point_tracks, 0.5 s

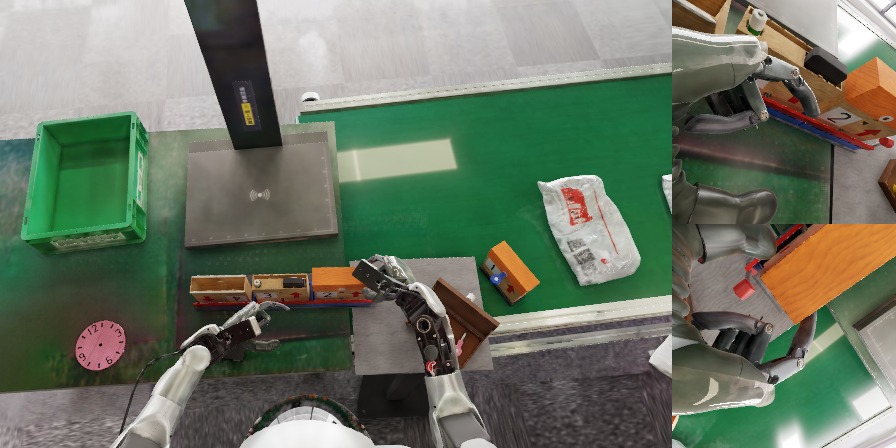R 76 137 1205, -70 31 64, -1 -90 43, 45, tips 23 108 121, 23 162 124, 2 108 56, -15 114 66, -36 110 60. L -140 255 1177, 90 38 22, -30 89 -33, 68, tips 22 -102 129, 23 -182 126, 2 -109 60, -15 -115 69, -37 -114 64. Camera 1300, -1 -43 -90
0: (405.0, 266.6, 1.128)
1: (367.2, 291.5, 1.191)
2: (366.3, 266.7, 1.219)
3: (0.023, 0.108, 0.121)
4: (0.023, 0.162, 0.124)
5: (0.002, 0.108, 0.056)
6: (-0.015, 0.114, 0.066)
7: (-0.036, 0.110, 0.060)
10: (231.5, 312.1, 1.151)
11: (271.9, 346.9, 1.162)
12: (284.3, 311.9, 1.191)
13: (0.022, -0.102, 0.129)
14: (0.023, -0.182, 0.126)
15: (0.002, -0.109, 0.060)
16: (-0.015, -0.115, 0.069)
17: (-0.037, -0.114, 0.064)

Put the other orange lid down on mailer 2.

0: (404.5, 267.8, 1.134)
1: (366.6, 283.9, 1.207)
2: (366.4, 276.2, 1.216)
3: (0.023, 0.107, 0.121)
4: (0.023, 0.161, 0.124)
10: (231.4, 312.1, 1.151)
11: (271.6, 347.7, 1.161)
12: (284.5, 311.1, 1.192)
14: (0.023, -0.181, 0.126)
